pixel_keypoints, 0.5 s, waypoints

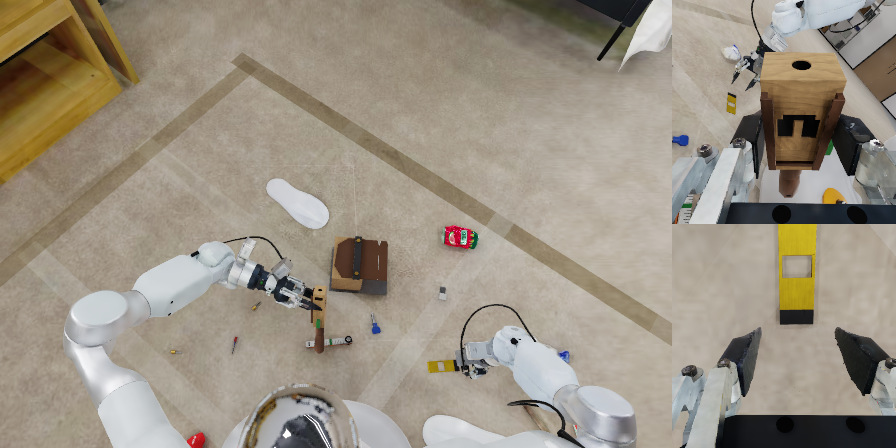R 400 440 1430, -20 42 89, -6 -91 42, 57. L -42 209 1186, 92 39 5, -12 39 -91, 44. Camera 1531, 2 -43 -90

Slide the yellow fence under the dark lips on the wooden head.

R638700533623729529619689531 L442592500483622517485616483
